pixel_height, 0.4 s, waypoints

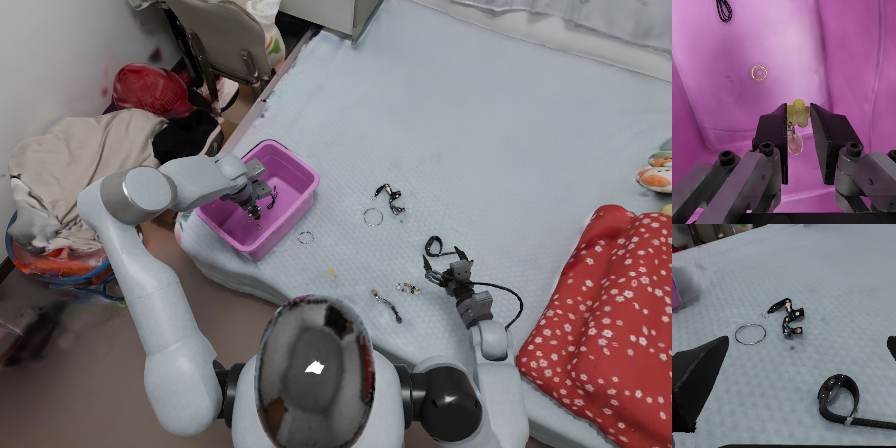R 325 1115 434, -26 31 92, 96 0 27, 98. L -226 1164 567, 10 99 7, 63 -1 -78, 18. Camera 1337, 2 91 42, 100 -2 0

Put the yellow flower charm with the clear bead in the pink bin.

L251225075500502502482
